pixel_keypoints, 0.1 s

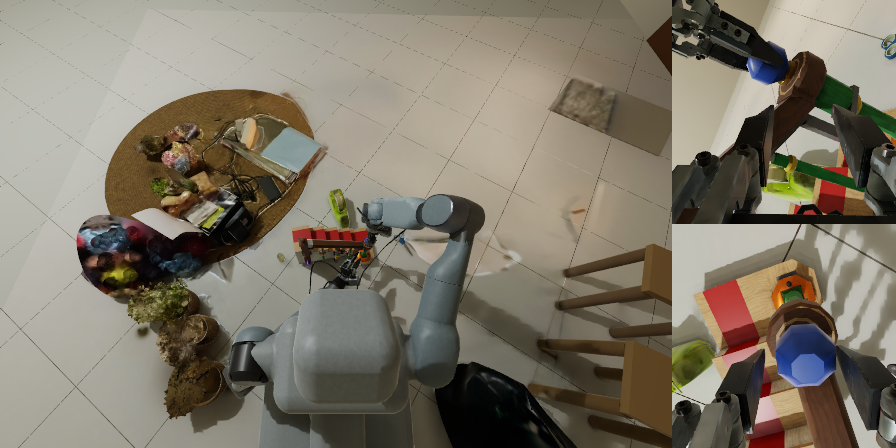R 153 76 1261, -2 42 91, -7 91 -42, 49. L 104 151 1250, 57 -66 50, 30 73 62, 38. Camera 1453, 2 -41 -91

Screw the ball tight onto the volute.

R536509500533516498532533502 L508578500524557503521542497
